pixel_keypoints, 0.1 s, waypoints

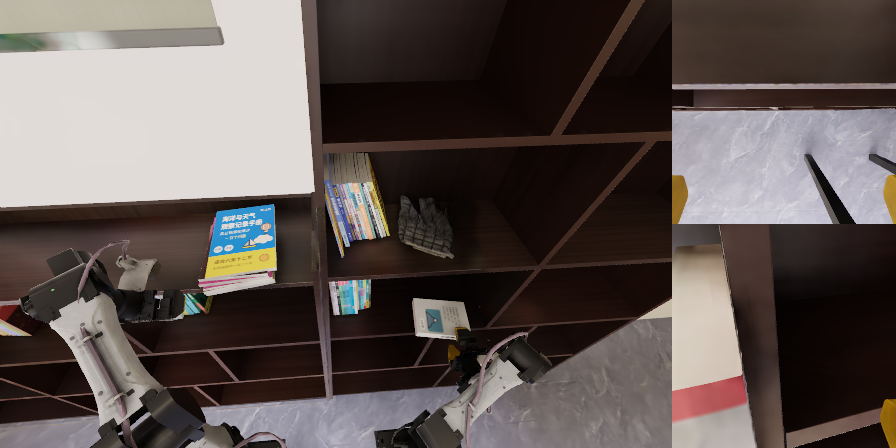R 432 417 989, -11 -50 86, -1 87 50, 94. L -419 192 634, 0 32 95, 100 -7 3, 94. Camera 993, -1 -70 -71

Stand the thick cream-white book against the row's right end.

R643718494625655485619680489 L282620500347620500294626500
